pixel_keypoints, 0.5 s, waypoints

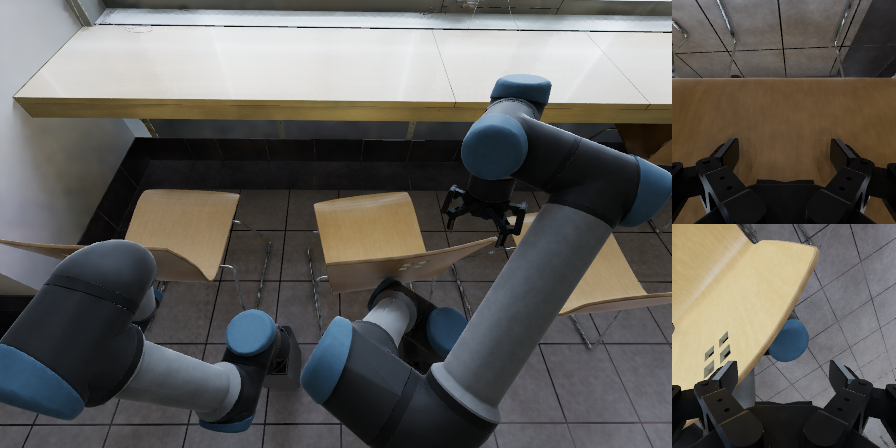R 288 24 626, 4 78 62, 84 31 -45, 85. L -614 186 913, 5 -44 90, -100 -6 2, 85. Camera 684, 1 -55 -83

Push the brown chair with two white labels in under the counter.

R653444500 L275620514286578512320582512
